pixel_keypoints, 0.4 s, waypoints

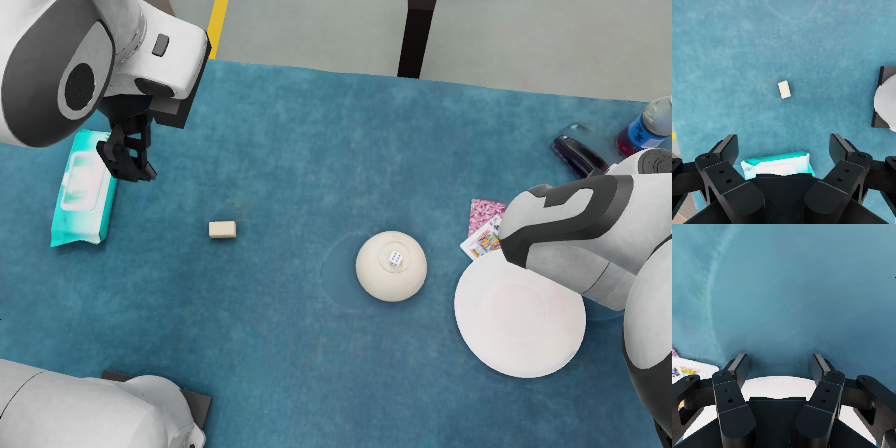R 354 55 907, -1 33 94, 79 58 -20, 60. L -204 -99 649, 0 34 94, -21 92 -33, 85. Camera 891, 0 -32 -95

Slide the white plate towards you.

R741523485689537486731575488
